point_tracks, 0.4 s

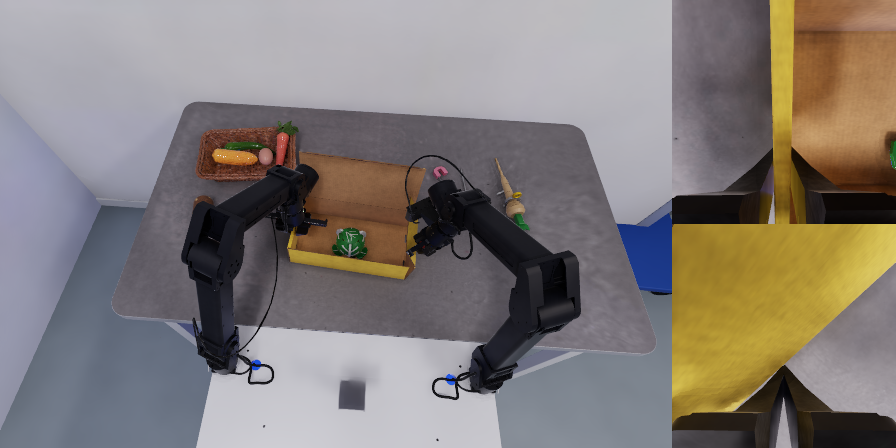R 217 69 989, -27 45 85, 80 -38 46, 0. L -111 24 1040, -3 47 88, 99 16 -5, 8. Camera 957, 2 -50 -86
0: (443.6, 230.4, 0.887)
1: (417.2, 252.2, 0.985)
2: (422.6, 249.0, 0.994)
10: (291.9, 211.0, 0.934)
11: (300.3, 233.8, 1.040)
12: (290.0, 232.2, 1.041)

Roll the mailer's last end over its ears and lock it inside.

0: (435.0, 225.4, 0.882)
1: (413.9, 248.8, 0.983)
2: (420.8, 247.3, 0.988)
10: (292.3, 212.1, 0.938)
11: (298.8, 235.5, 1.042)
12: (291.5, 234.3, 1.043)
